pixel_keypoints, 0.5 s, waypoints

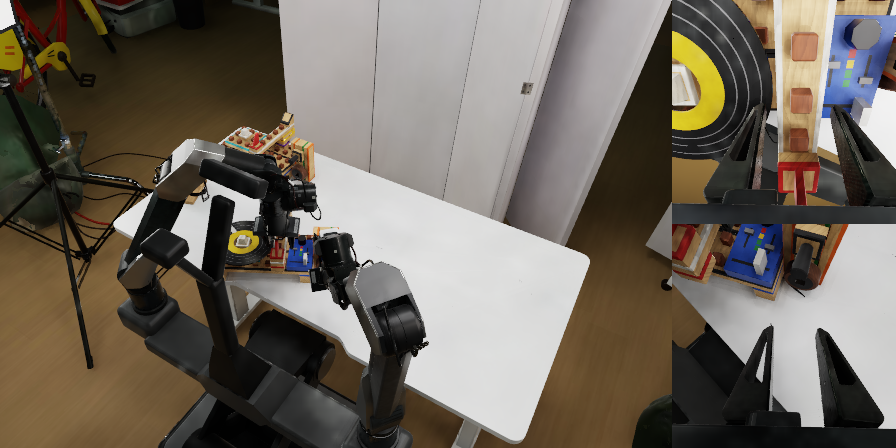R -15 108 1198, -18 -5 98, 97 -16 17, 31. L -138 47 1290, 1 59 80, 100 3 -4, 53. Camera 1042, 0 -72 -69

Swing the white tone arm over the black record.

R503583500484574500502568499 L439484500456529501432528500
